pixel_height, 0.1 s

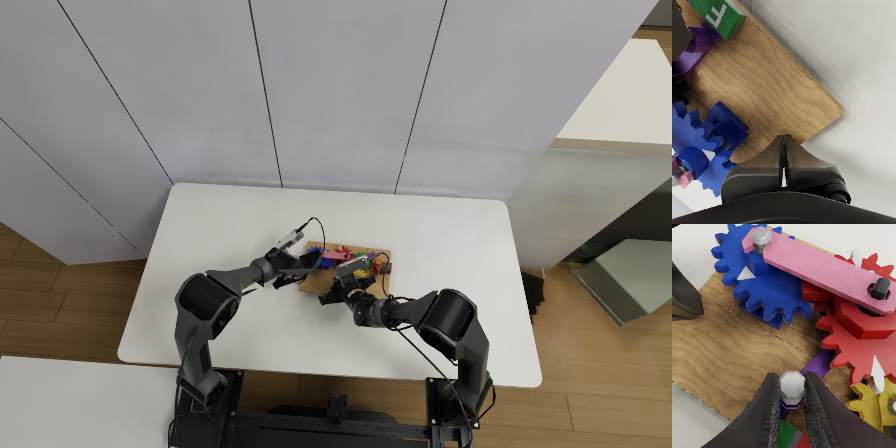R 21 1029 394, -30 70 65, 91 1 41, 13. L -83 1058 431, 19 94 28, -79 32 -52, 0. Camera 1091, 1 87 49, 100 -1 0

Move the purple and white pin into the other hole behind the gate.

R339280057500500500487 L300279010492500506500
